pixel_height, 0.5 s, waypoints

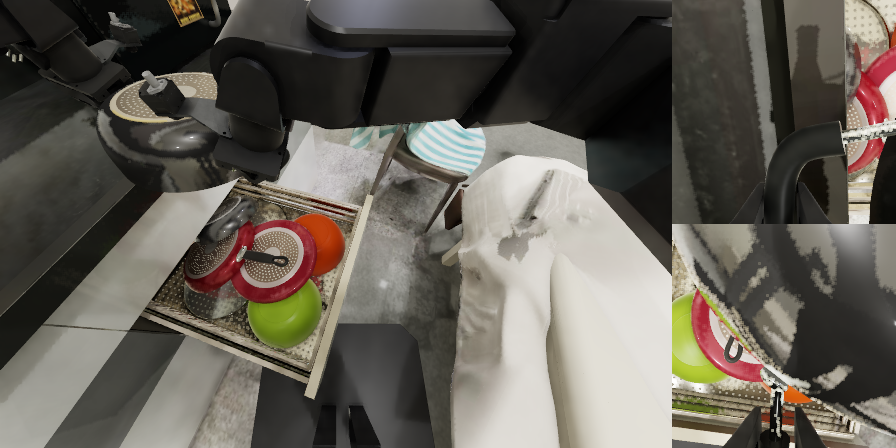R -120 236 224, -37 92 16, 11 -13 99, 16. L -380 246 371, -4 98 18, 92 11 -38, 15. Base. Camera 323, 0 87 50, 100 0 0

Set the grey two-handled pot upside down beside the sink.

R232174084504497499484 L106122077503495500485 B500500502
